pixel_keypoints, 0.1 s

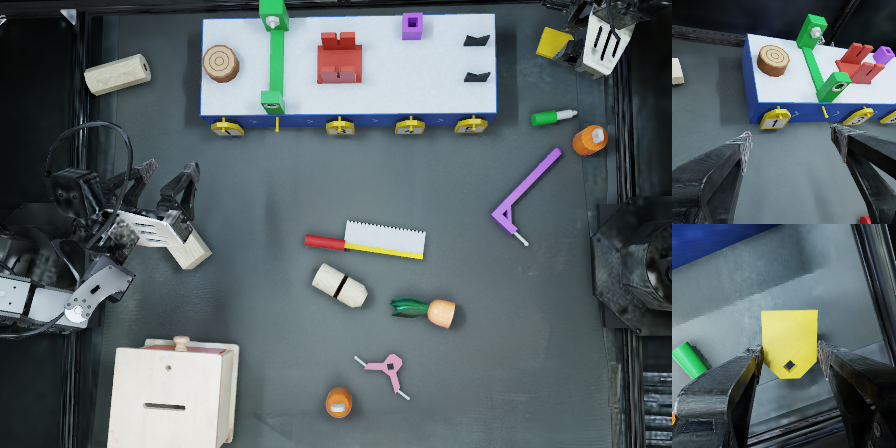R 338 -267 818, -28 0 96, 34 -93 10, 41. L -217 -74 727, 33 -80 50, 91 11 -41, 61. Camera 868, -6 -8 -99

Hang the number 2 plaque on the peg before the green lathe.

R782193466708271463720231472 L320547512396446503342421493
